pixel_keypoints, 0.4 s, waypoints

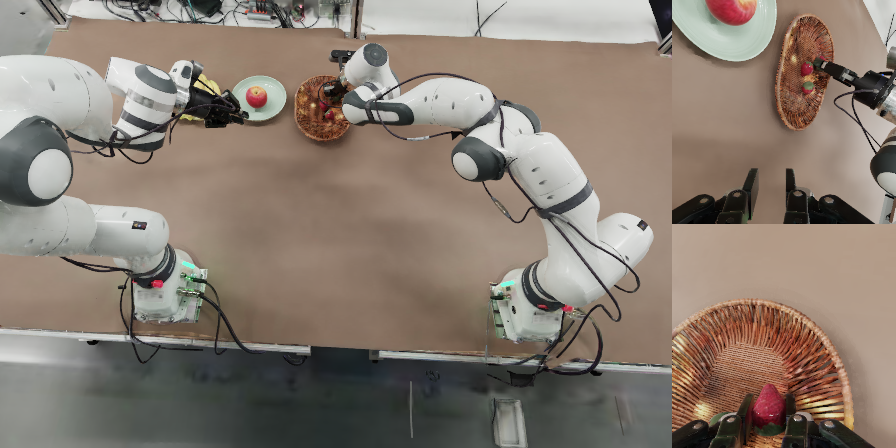R -2 -452 1353, -31 1 95, 95 -10 31, 27. L -272 -308 1101, 68 9 73, 67 -49 -56, 23. Camera 1120, 1 -37 -93

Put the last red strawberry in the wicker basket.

R507293507487309504505309509 L368322500412334498402350502
